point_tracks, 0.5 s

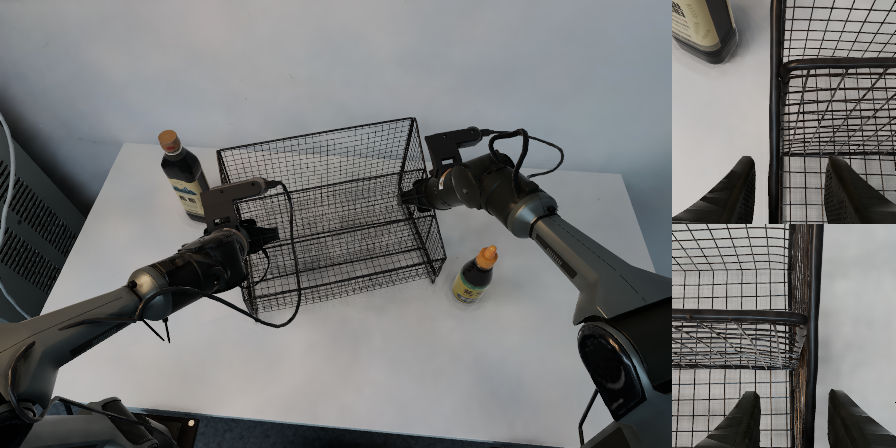R 162 -50 767, -13 4 99, 97 -19 13, 29. L -169 18 732, -12 -12 98, 98 -19 10, 29. Camera 789, 0 -53 -85
0: (453.2, 187.3, 0.649)
1: (413.4, 198.4, 0.764)
2: (439.6, 193.5, 0.771)
10: (227.3, 246.7, 0.613)
11: (250.7, 231.5, 0.734)
12: (222.0, 237.1, 0.729)

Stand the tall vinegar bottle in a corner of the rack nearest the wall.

0: (455.3, 187.6, 0.646)
1: (415.7, 199.0, 0.762)
2: (442.1, 194.0, 0.768)
10: (226.9, 246.0, 0.612)
11: (249.7, 230.9, 0.733)
12: (220.2, 236.5, 0.727)
